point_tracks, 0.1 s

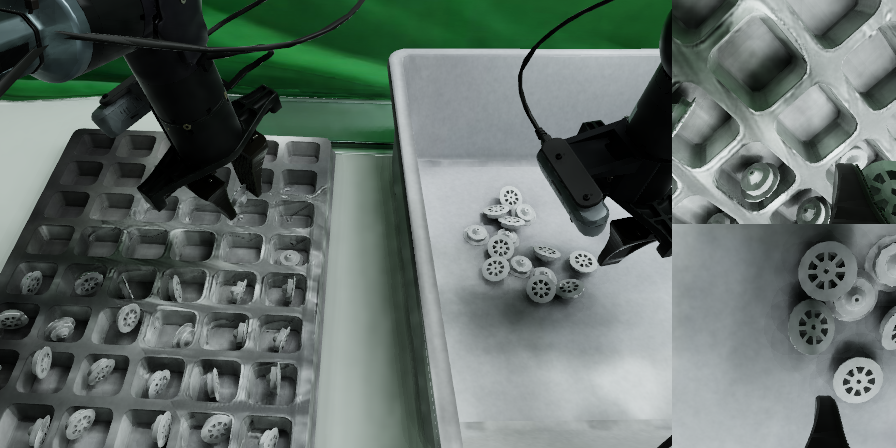R 253 8 584, -5 62 79, -26 -77 59, 48. L -95 -28 576, 17 57 81, 67 -66 32, 27. Camera 509, 1 -66 -75
0: (654.5, 143.4, 0.490)
1: (615.5, 260.7, 0.565)
2: (579.9, 206.5, 0.604)
10: (191.4, 103.0, 0.479)
11: (254.3, 178.7, 0.584)
12: (218.8, 210.3, 0.569)

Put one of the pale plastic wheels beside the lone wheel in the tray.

0: (646.6, 148.2, 0.502)
1: (613.1, 263.6, 0.575)
2: (577.6, 210.3, 0.616)
10: (191.5, 108.4, 0.482)
11: (243.8, 191.7, 0.582)
12: (224.6, 208.1, 0.574)
